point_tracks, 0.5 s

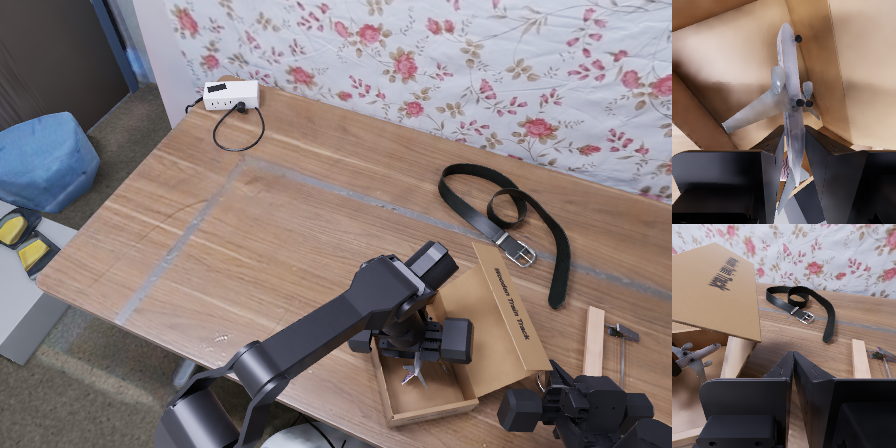R 315 211 641, 1 -55 84, 100 4 1, 0. L 136 213 715, 36 60 71, 90 -3 -43, 14. Camera 783, 1 -57 -82
0: (590.5, 448.2, 0.540)
1: (544.7, 367.9, 0.640)
2: (558.3, 368.4, 0.641)
10: (400.3, 322.4, 0.629)
11: (429.3, 355.8, 0.707)
12: (409.0, 353.7, 0.722)

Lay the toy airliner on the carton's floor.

10: (401.6, 330.1, 0.648)
11: (422.4, 361.1, 0.732)
12: (410.6, 359.5, 0.740)
